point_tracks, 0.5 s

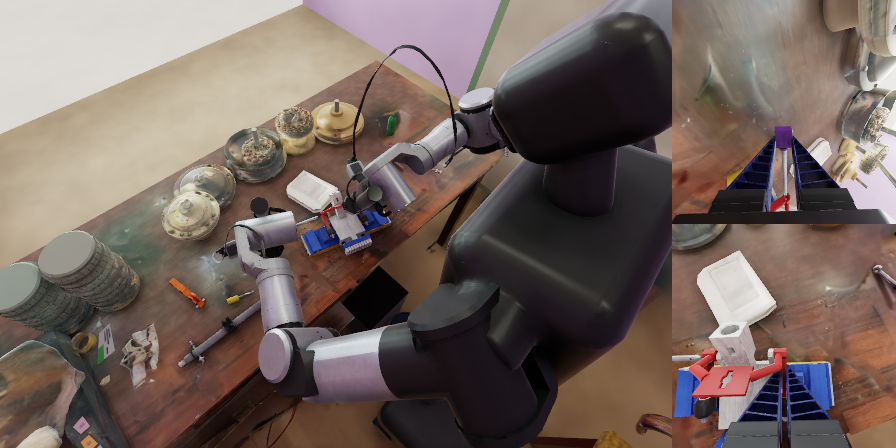R 66 -51 1037, -21 8 97, 91 -34 22, 8. L -189 33 986, -21 7 98, -36 -93 -1, 24. Camera 910, 0 -53 -85
0: (370.2, 201.2, 0.920)
1: (353.7, 208.4, 1.034)
2: (362.1, 205.3, 1.040)
10: (270.2, 233.8, 0.868)
11: (266.5, 228.4, 0.985)
12: (272.2, 242.8, 0.986)

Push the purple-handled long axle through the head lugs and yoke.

0: (370.9, 201.0, 0.922)
1: (355.3, 208.4, 1.036)
2: (361.3, 206.1, 1.041)
10: (270.2, 233.7, 0.868)
11: (268.0, 232.3, 0.985)
12: (270.6, 238.9, 0.985)
